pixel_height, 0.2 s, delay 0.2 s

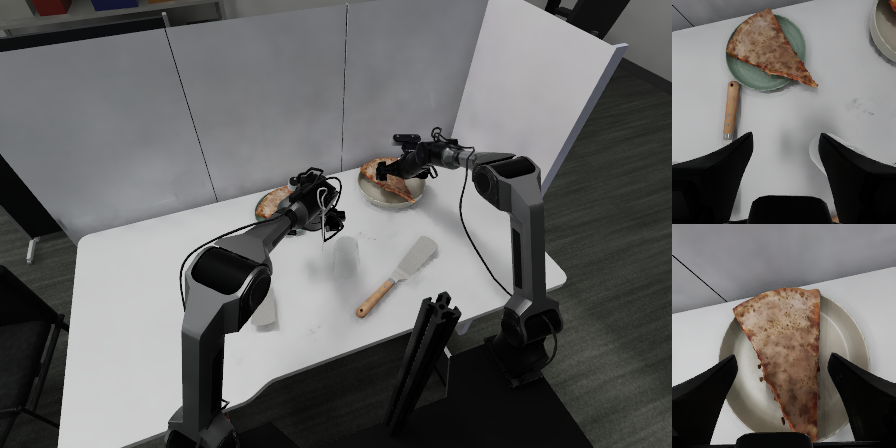R 174 750 864, -26 79 55, 96 15 23, 99. L -62 687 597, -12 91 40, 98 6 17, 70. Camera 822, 0 75 66, 100 0 0

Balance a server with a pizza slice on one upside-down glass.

R395174071500500500501 L292231101491502498490
